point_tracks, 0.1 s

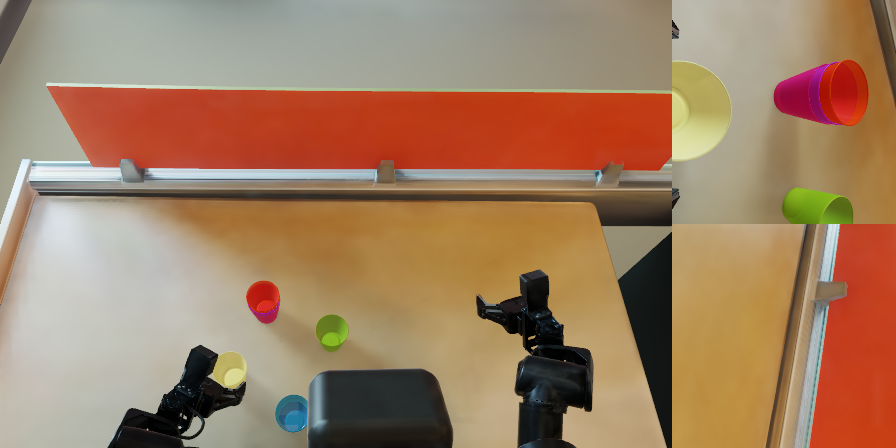R 363 146 1265, -23 -42 88, 96 -24 14, 107. L -242 326 1232, 33 -17 93, 87 43 -23, 96. Camera 1337, 2 -49 -87
0: (526.8, 320.1, 1.160)
1: (472.2, 296.7, 1.256)
2: (524.4, 282.3, 1.274)
10: (193.6, 399.1, 1.121)
11: (247.0, 387.0, 1.219)
12: (203.2, 360.7, 1.246)

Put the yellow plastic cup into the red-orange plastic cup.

10: (200.4, 393.0, 1.142)
11: (252.5, 381.5, 1.240)
12: (209.0, 355.6, 1.267)
